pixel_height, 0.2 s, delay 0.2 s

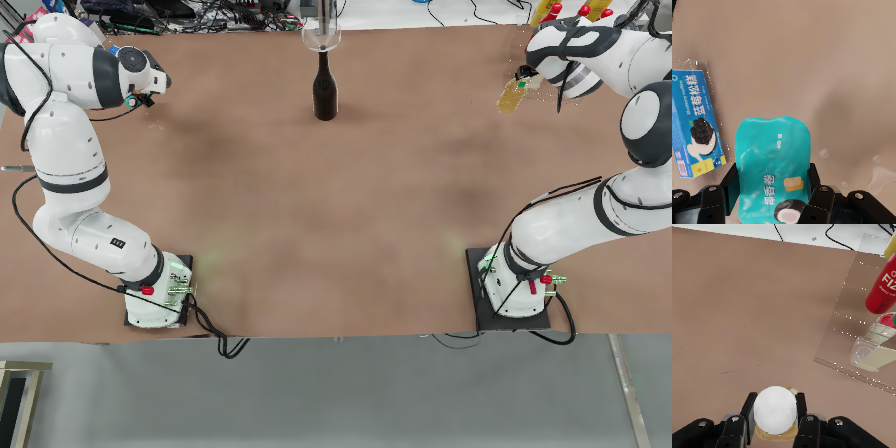R 568 920 852, -12 88 47, 96 0 26, 36. L -696 1070 908, -44 82 36, 59 57 -57, 57. Camera 1158, 0 93 37, 100 1 0

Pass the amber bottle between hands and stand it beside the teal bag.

R503081239502488500464 L150097093501509496499
